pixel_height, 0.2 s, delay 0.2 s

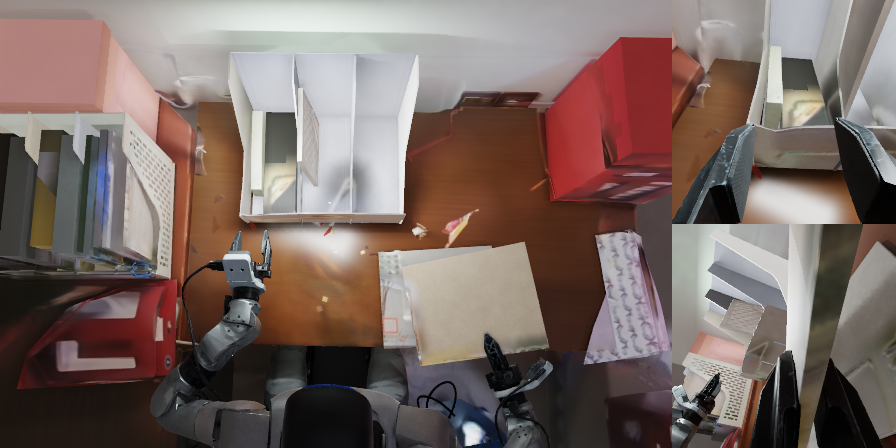R 300 1081 -21, -31 5 95, 37 93 7, 7. L -161 1023 170, 4 25 97, 99 -11 -1, 45. Camera 1176, 0 98 19, 100 0 0

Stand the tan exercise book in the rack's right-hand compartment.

R495326138520497488493 L253236153500500500501
